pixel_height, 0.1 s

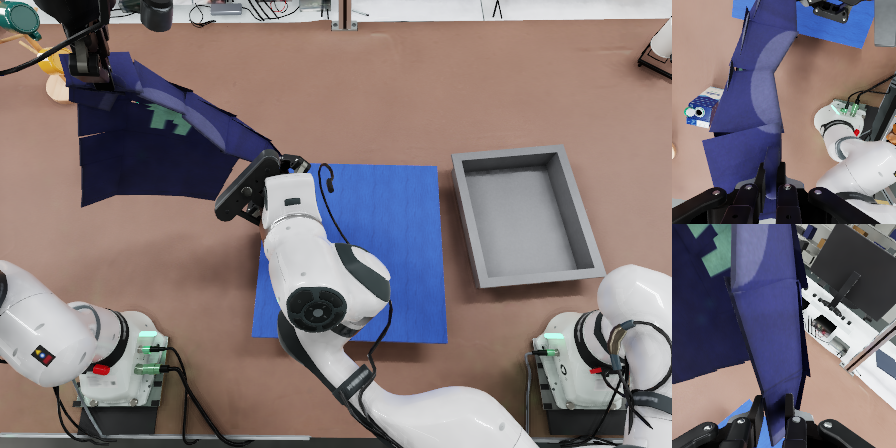R -127 662 372, -27 49 83, 71 -48 52, 22. L -297 418 361, -27 96 -5, 18 0 -98, 12. Camera 1037, -2 93 37, 100 2 0

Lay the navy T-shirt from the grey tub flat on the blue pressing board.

R272165372500500500478 L103078619500500500488
